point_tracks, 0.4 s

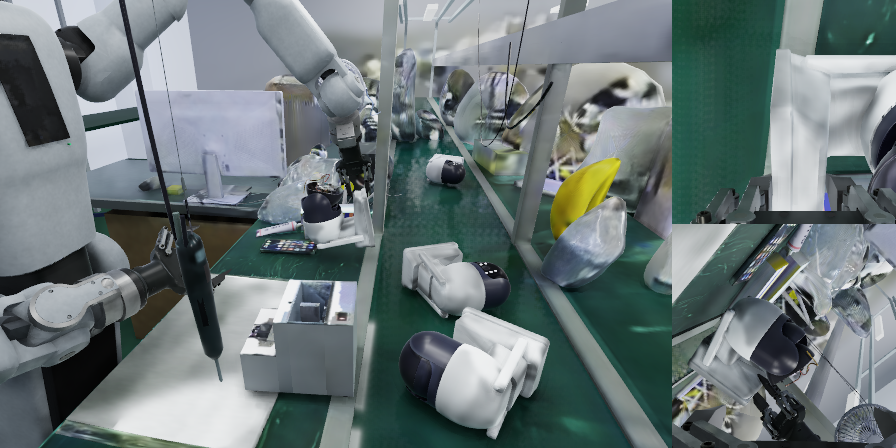R -234 47 735, 46 -29 84, -62 -78 6, 102. L 65 -77 1039, 20 72 66, -98 17 11, 37. Camera 517, 0 -92 -39
0: (162.9, 273.4, 0.634)
1: (233.8, 273.4, 0.731)
2: (196.2, 223.8, 0.739)
10: (352.2, 159.2, 0.960)
11: (349.6, 197.8, 1.042)
12: (370.3, 194.0, 1.036)

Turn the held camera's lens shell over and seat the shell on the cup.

0: (166.9, 265.2, 0.643)
1: (219.9, 272.0, 0.764)
2: (213.8, 213.5, 0.729)
10: (327.1, 166.9, 0.886)
11: (336.0, 206.3, 0.965)
12: (343.6, 205.5, 0.959)
